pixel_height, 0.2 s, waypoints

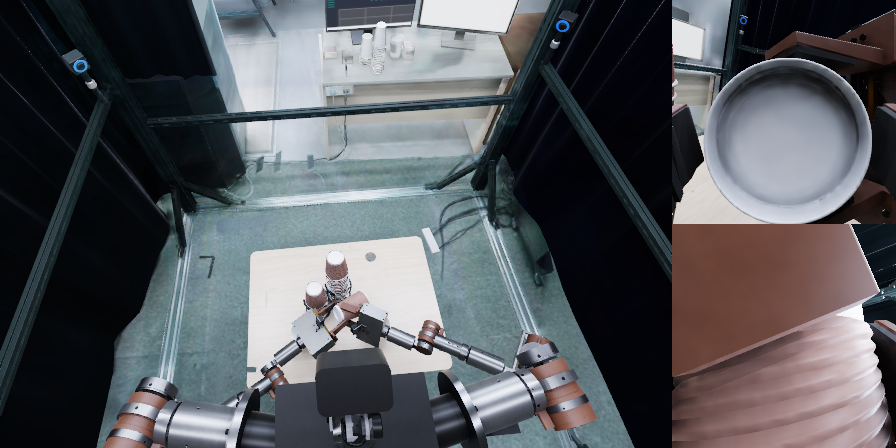R -5 1242 418, -89 9 44, 7 -94 34, 65. L -26 1243 414, 81 -14 58, 54 -24 -81, 72. Camera 1514, -2 85 53, 100 3 0

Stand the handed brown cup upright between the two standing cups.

R344314272500500500497 L335316276
